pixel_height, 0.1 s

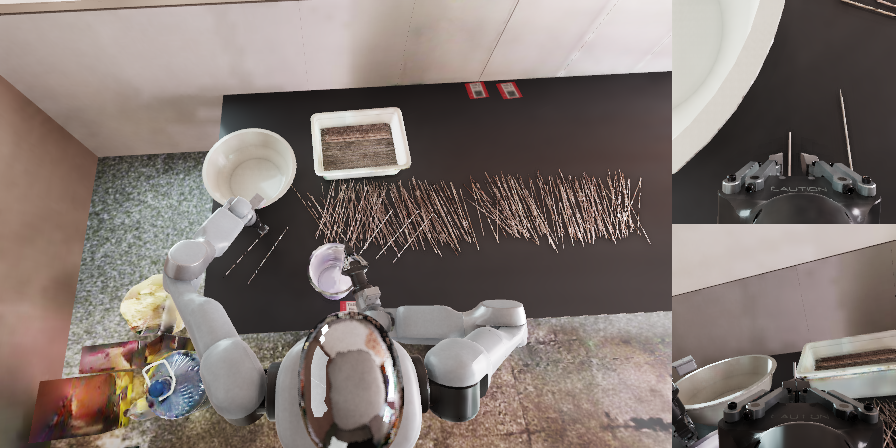R 23 1108 370, -29 16 95, 95 21 25, 1. L -315 1364 513, 11 99 13, 78 0 -62, 21. Camera 1389, -1 93 37, 100 1 0

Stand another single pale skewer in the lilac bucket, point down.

R345243275502499499499 L265230025500500500499
